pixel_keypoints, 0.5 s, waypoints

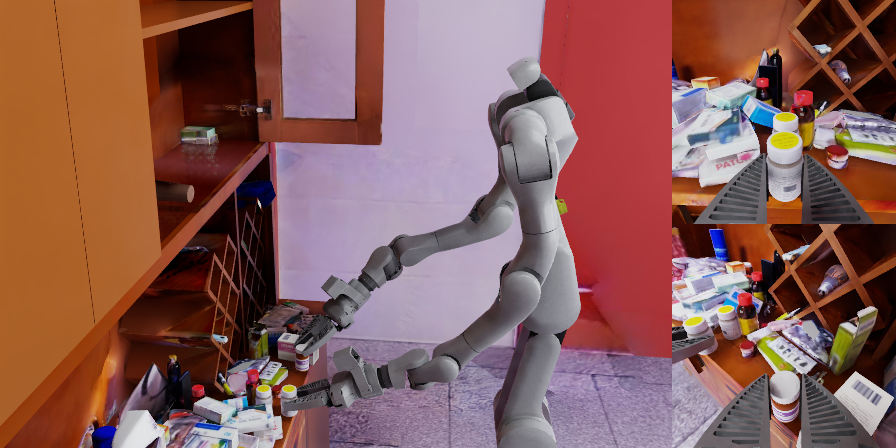R -91 341 2034, -70 69 -19, -51 -30 80, 36. L -114 443 1852, -93 28 21, 11 -34 93, 40. Camera 1093, 0 -94 -34

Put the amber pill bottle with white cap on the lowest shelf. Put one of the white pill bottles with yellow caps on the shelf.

R498610491472662493464651490 L501717489458726487455743491
